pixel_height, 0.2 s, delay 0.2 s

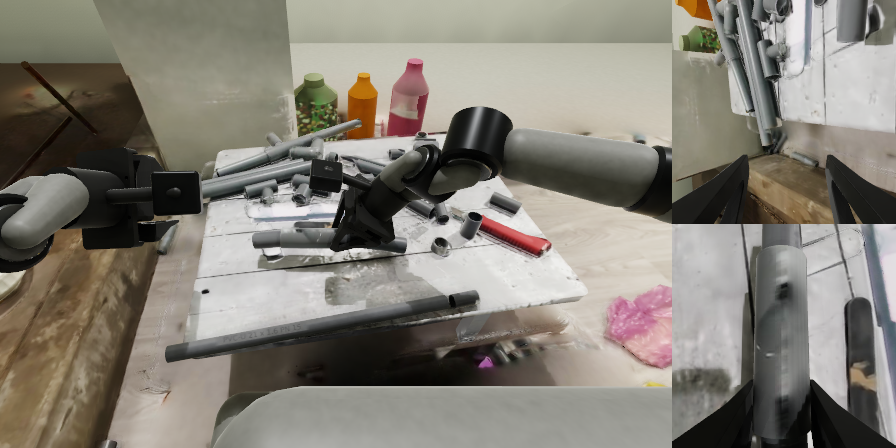R 4 396 351, -60 80 1, 1 0 100, 32. L -217 290 318, 22 67 70, 6 71 -70, 48. Base. Camera 440, 0 72 69, 100 0 0

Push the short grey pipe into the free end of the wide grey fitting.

R337244032500500500468 L166202151500500500501 B500500500
